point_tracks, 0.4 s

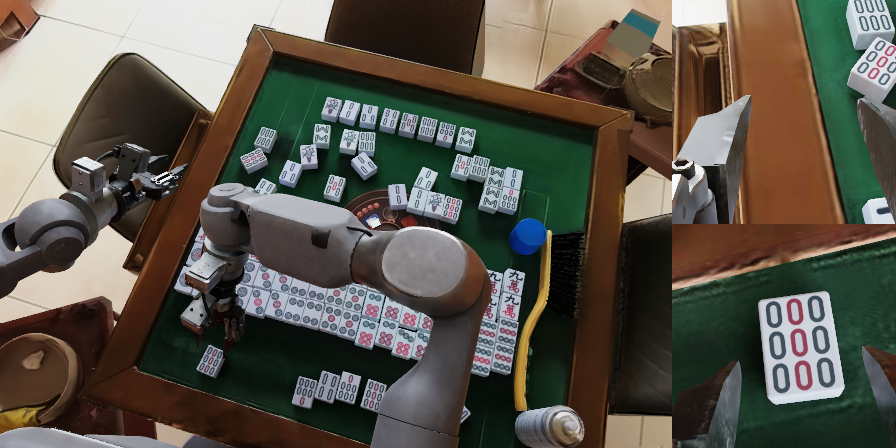R -230 231 947, -23 82 53, -92 -36 16, 51. L -313 -119 989, 35 -46 82, 91 39 -17, 44. Camera 992, 0 -39 -92
0: (219.4, 300.4, 0.884)
1: (229.7, 355.8, 0.942)
2: (195.8, 340.6, 0.953)
10: (133.5, 187.1, 0.890)
11: (189.2, 168.7, 0.983)
12: (161.1, 156.6, 0.994)

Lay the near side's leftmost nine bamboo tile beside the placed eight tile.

0: (217.5, 310.4, 0.900)
1: (229.0, 364.1, 0.958)
2: (194.9, 349.6, 0.969)
10: (133.4, 187.0, 0.890)
11: (189.2, 168.6, 0.983)
12: (160.8, 156.4, 0.994)
